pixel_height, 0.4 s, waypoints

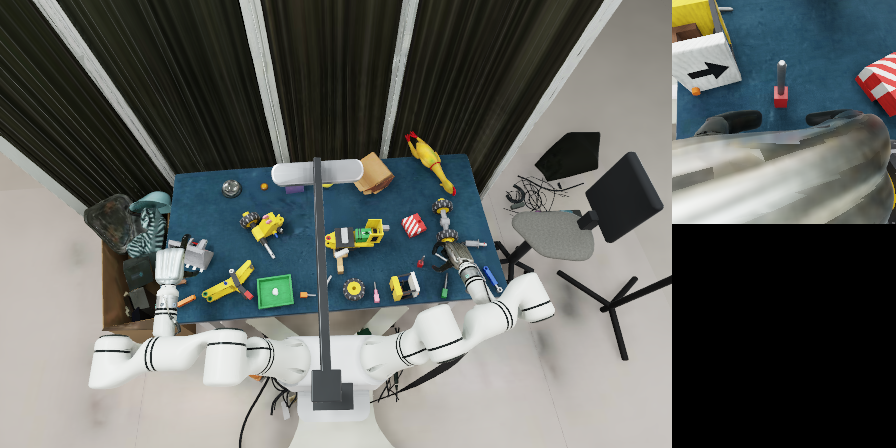R 342 1296 520, -68 72 9, 9 -3 100, 41, tips -7 86 128, -20 122 150, -18 82 83, -33 77 73, -53 77 67. L -456 1150 478, 30 74 60, -18 -58 80, 101, tips -2 58 157, 7 156 160, 19 77 104, 39 77 99, 54 76 80. Camera 1356, 0 89 45, 100 0 0

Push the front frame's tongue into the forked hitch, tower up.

R431261045497500502497i500501500
